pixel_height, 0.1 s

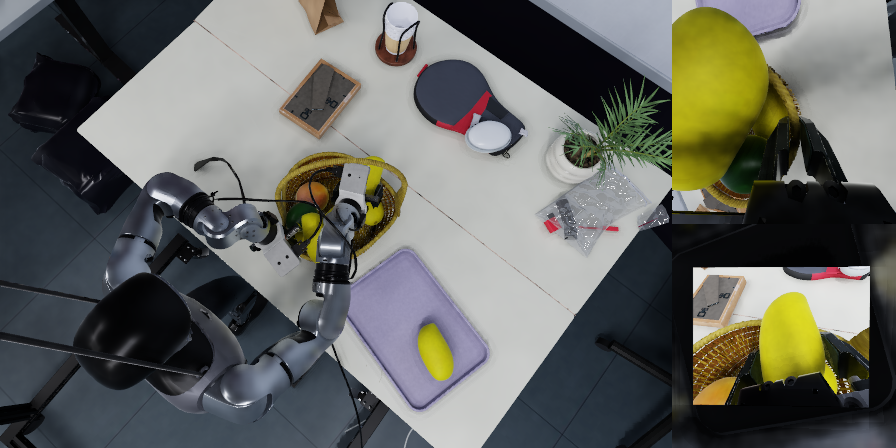R 58 977 365, 33 58 75, 94 -15 -30, 63. L -90 1001 229, 44 89 -8, -78 33 -54, 11. Camera 1075, 0 96 27, 100 0 0

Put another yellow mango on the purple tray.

R365181102500499498460 L294248074500500500489
